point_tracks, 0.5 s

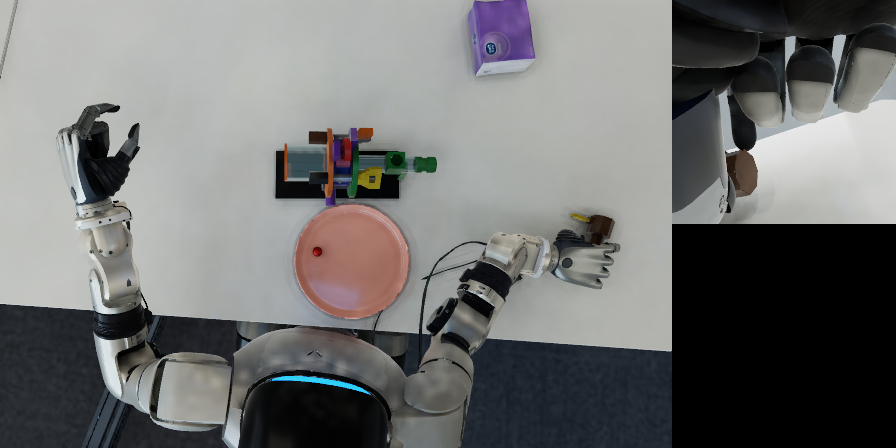R 430 32 876, 48 -25 84, -87 -29 41, 28, tips -13 -77 125, -13 -118 124, -1 -82 78, 13 -84 74, 29 -88 66. L -264 -132 655, 71 -71 6, -60 -64 -49, 24, tips 21 72 133, 19 108 131, 20 80 83, 32 82 74, 44 86 63. Camera 899, 0 -12 -99
0: (587.4, 265.7, 0.775)
1: (608.5, 247.7, 0.866)
2: (577.7, 238.9, 0.886)
3: (-0.013, -0.077, 0.125)
4: (-0.013, -0.118, 0.124)
5: (-0.001, -0.082, 0.078)
6: (0.013, -0.084, 0.074)
7: (0.029, -0.088, 0.066)
10: (54.7, 186.0, 0.648)
11: (111.2, 105.6, 0.644)
12: (139.0, 131.3, 0.666)
13: (0.021, 0.072, 0.133)
14: (0.019, 0.108, 0.131)
15: (0.020, 0.080, 0.083)
16: (0.032, 0.082, 0.074)
17: (0.044, 0.086, 0.063)

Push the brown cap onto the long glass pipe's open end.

0: (589.4, 263.1, 0.784)
1: (611.6, 246.0, 0.874)
2: (578.8, 236.6, 0.896)
6: (0.013, -0.084, 0.073)
10: (54.8, 186.0, 0.648)
11: (110.6, 104.9, 0.644)
12: (139.9, 132.1, 0.666)
14: (0.019, 0.107, 0.131)
15: (0.020, 0.080, 0.082)
